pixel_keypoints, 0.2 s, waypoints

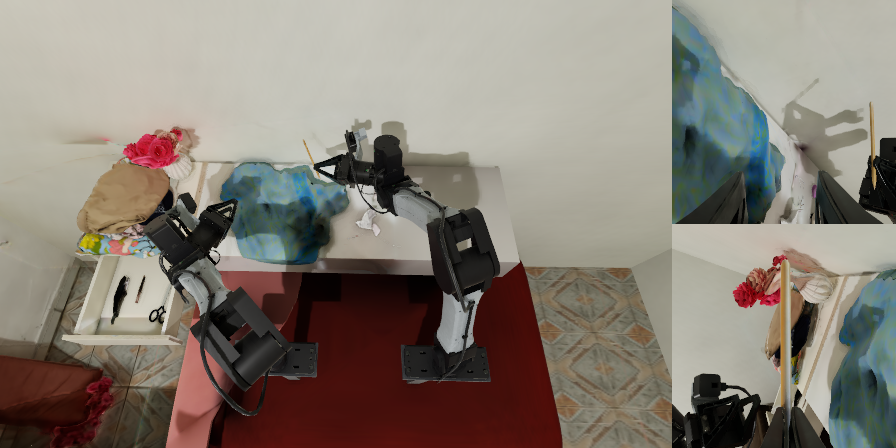R -41 -142 901, -95 -16 25, 23 14 96, 4. L -258 -40 880, 38 -66 65, 46 -47 -75, 36. Camera 1062, -1 -46 -89

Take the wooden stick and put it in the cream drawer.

R520435517473424514474429505 L377514510409452491408473503
